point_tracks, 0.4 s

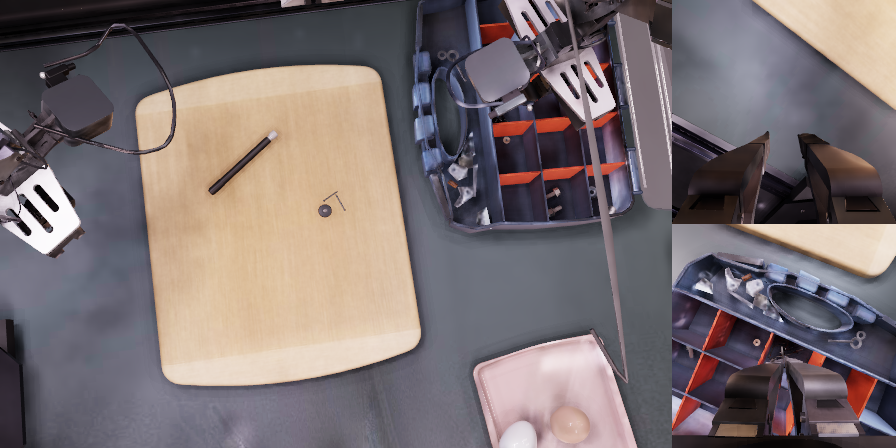R 195 -139 843, -25 30 92, -49 -86 15, 0. L -290 -21 778, 0 16 99, 68 73 -11, 21. Camera 888, 0 -16 -99
0: (573.2, 39.5, 0.733)
1: (519.2, 104.7, 0.842)
2: (509.6, 89.3, 0.845)
10: (-2.8, 177.2, 0.659)
11: (61.2, 217.5, 0.775)
12: (35.5, 188.3, 0.780)

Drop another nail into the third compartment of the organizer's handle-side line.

0: (577.4, 36.3, 0.730)
1: (521.0, 100.2, 0.839)
2: (511.7, 84.7, 0.842)
10: (-3.0, 177.3, 0.659)
11: (61.4, 218.0, 0.775)
12: (35.0, 188.0, 0.780)
